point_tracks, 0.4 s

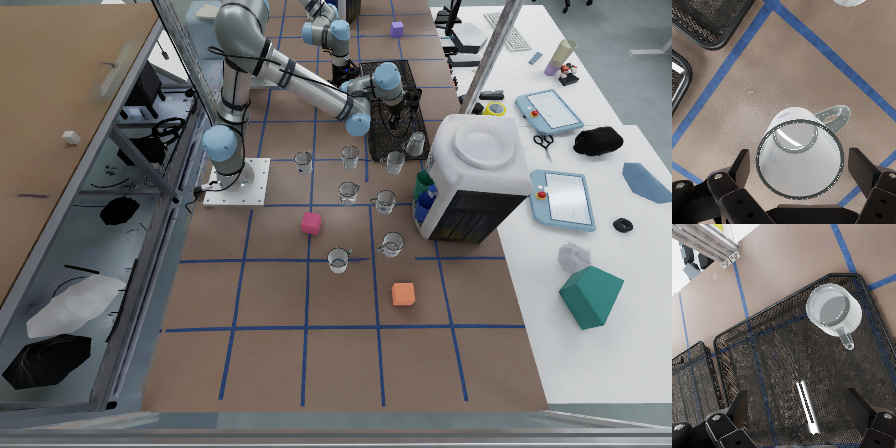R 262 -442 1190, 33 7 94, -25 97 1, 87. L 23 -621 1401, 2 48 88, -76 58 -30, 87. Camera 1004, -2 -48 -88
0: (395.7, 102.9, 1.077)
1: (403.0, 103.8, 1.190)
2: (396.5, 129.2, 1.191)
10: (340.6, 72.3, 1.296)
11: (332.2, 100.6, 1.385)
12: (349.0, 90.8, 1.417)

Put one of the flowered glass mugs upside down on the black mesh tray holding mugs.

0: (383.9, 102.9, 1.076)
1: (395.0, 97.8, 1.175)
2: (389.6, 125.1, 1.193)
10: (340.4, 74.4, 1.304)
11: (332.0, 102.3, 1.393)
12: (348.7, 92.5, 1.426)
